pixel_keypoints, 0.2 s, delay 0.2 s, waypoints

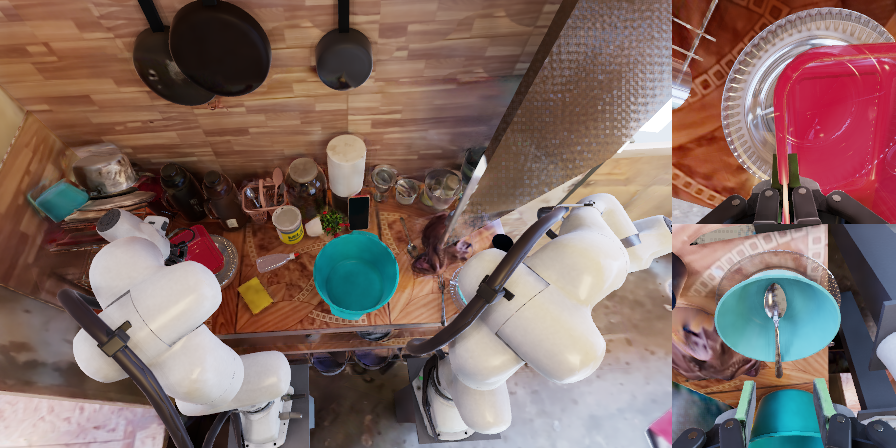R 584 150 1023, -39 40 83, -11 87 -48, 50. L -517 133 1166, 13 42 90, 78 -60 17, 8. Camera 1210, -2 -49 -87

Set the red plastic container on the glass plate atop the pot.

R736557500695558502699595498 L323539505347556504342560506
